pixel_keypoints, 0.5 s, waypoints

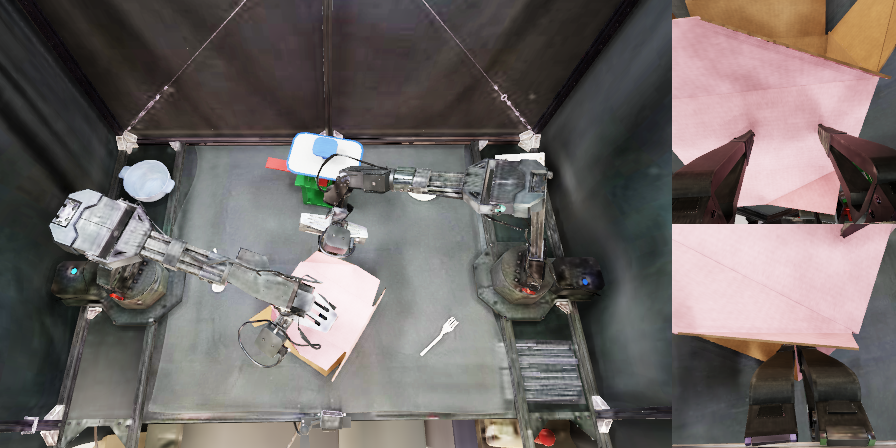R -31 88 966, -26 86 44, -96 -21 -16, 0. L -55 171 890, 9 28 96, -83 -50 23, 58. Camera 1033, 1 -42 -91

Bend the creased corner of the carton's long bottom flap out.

R506446466491519461483517458 L465610510458602509490634509
